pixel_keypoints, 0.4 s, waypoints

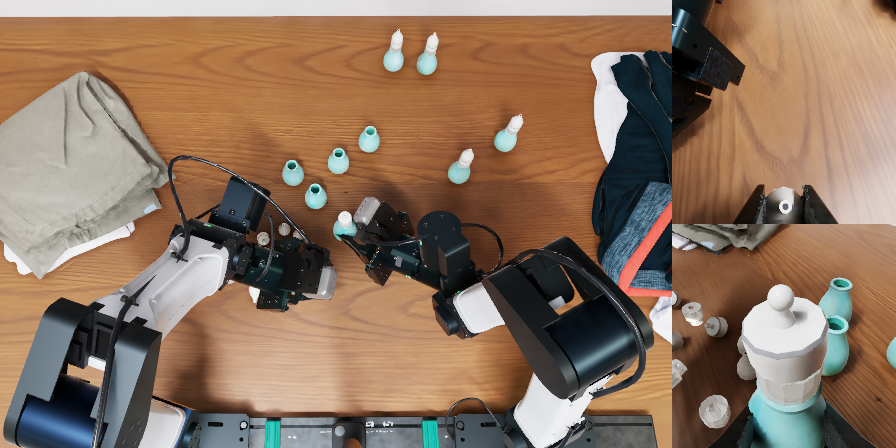R 18 10 887, -80 -34 50, 52 -80 29, 27. L -17 98 837, 76 34 56, -19 93 -30, 18. Camera 908, 1 -33 -94

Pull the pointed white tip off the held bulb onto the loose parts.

R577552500506524502518496498 L422597531485641532488618528
